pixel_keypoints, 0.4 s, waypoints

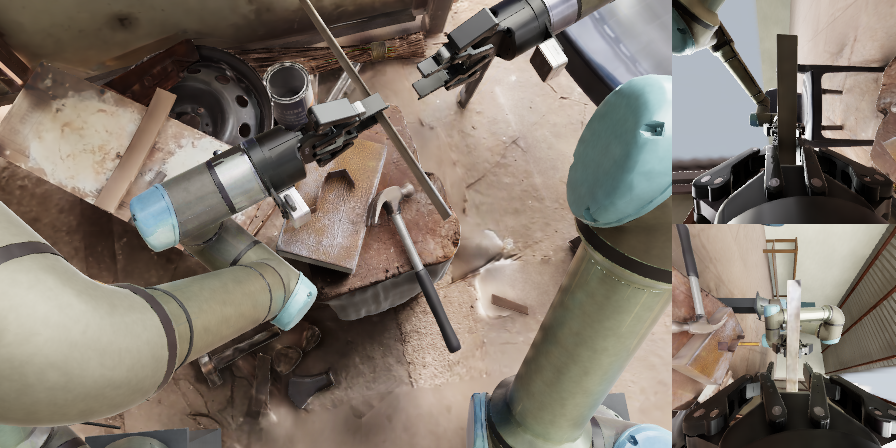R 118 -194 728, -86 51 -7, -6 -23 -97, 50. L 47 -146 707, 88 -46 14, -1 27 96, 31. Camera 911, -3 -26 -97

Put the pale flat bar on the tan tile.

R700296589634377631633370637 L352356533429330564433318610
